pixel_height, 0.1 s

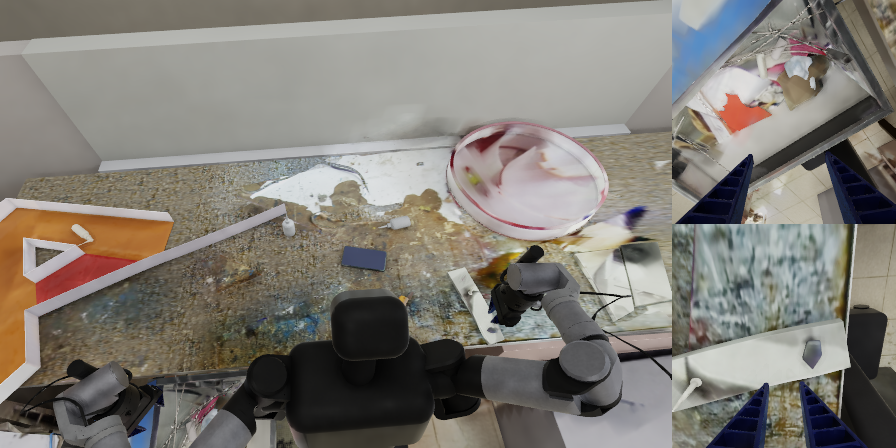R 460 1102 409, 0 100 3, 5 3 -100, 27. L -516 1098 136, 0 100 -1, 51 1 86, 64. Camera 1166, -2 82 57, 100 2 0

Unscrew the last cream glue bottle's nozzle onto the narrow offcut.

R496326052498525501501 L152416068500500500499
